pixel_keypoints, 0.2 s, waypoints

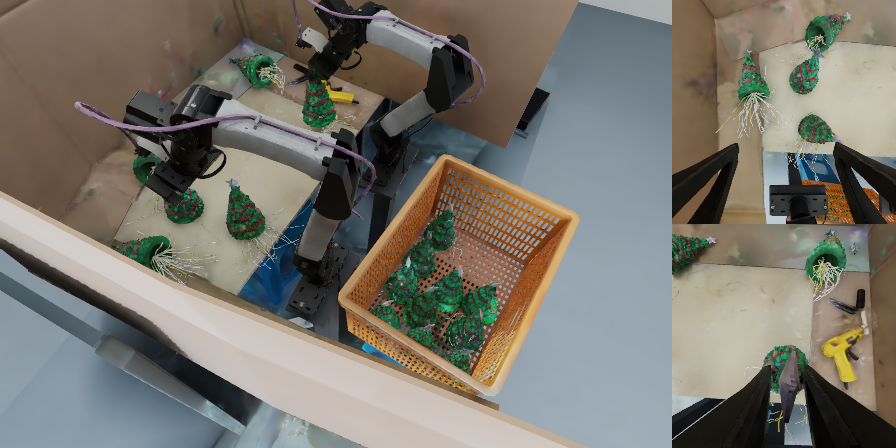R -59 -414 1152, -52 22 82, 45 -75 49, 30. L -309 -87 844, -39 30 87, 45 -76 47, 90. Camera 968, 0 -53 -85

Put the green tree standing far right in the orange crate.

R501230488475268495478261482 L353396500
